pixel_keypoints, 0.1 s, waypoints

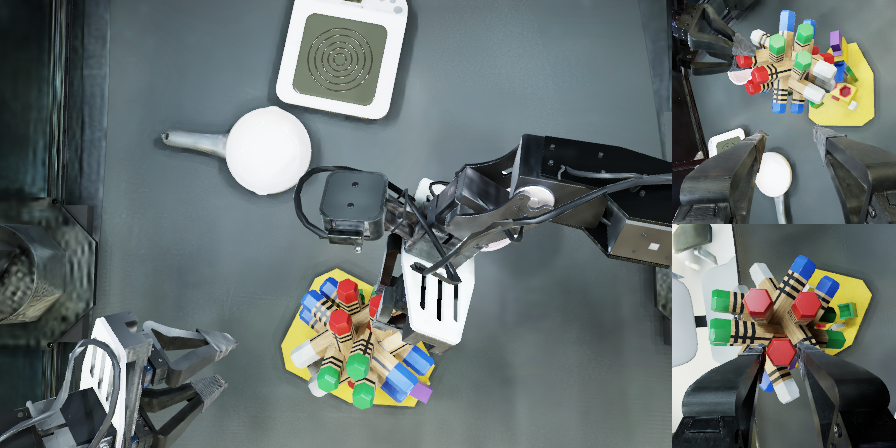R 44 81 597, -44 50 74, 14 -78 61, 22. L -101 122 544, 76 -10 64, -29 83 48, 35. Camera 863, -6 -7 -100

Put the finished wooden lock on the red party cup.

R623450507552602480557582465 L264844423398767448417710420
